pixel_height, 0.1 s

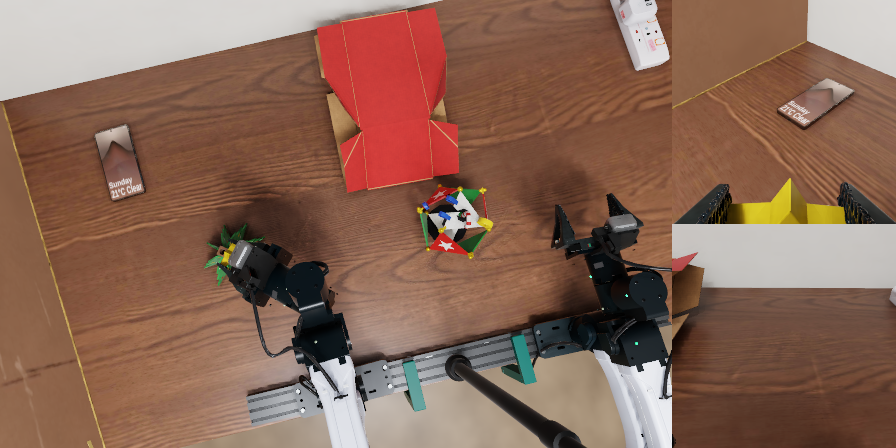R 456 863 144, -18 14 97, 98 -7 19, 93. L -180 818 51, -86 24 45, 47 3 88, 42. Camera 1043, 0 99 13, 100 0 0

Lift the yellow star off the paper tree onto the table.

R585206181 L222258204492494480495
